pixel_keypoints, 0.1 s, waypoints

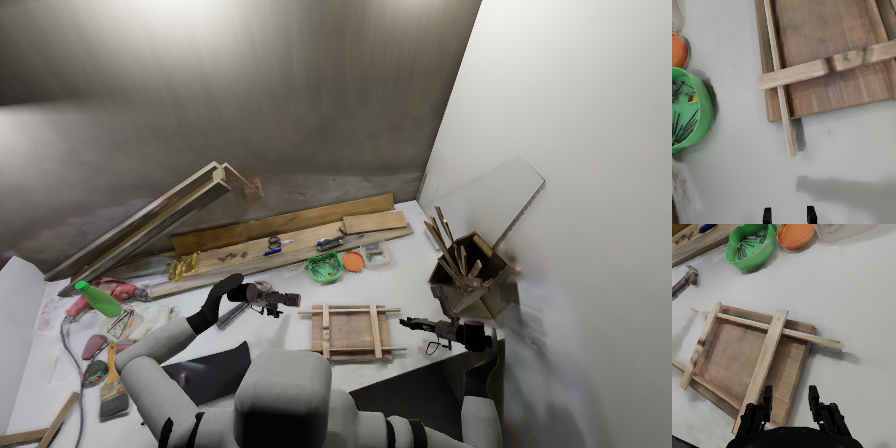R 261 356 1139, -62 6 78, 78 4 62, 37. L -214 316 1197, 34 41 85, -9 91 -40, 38. Camera 1232, 3 -62 -79

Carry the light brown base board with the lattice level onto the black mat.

R597651506565644506572642500 L433616494449635496451616491
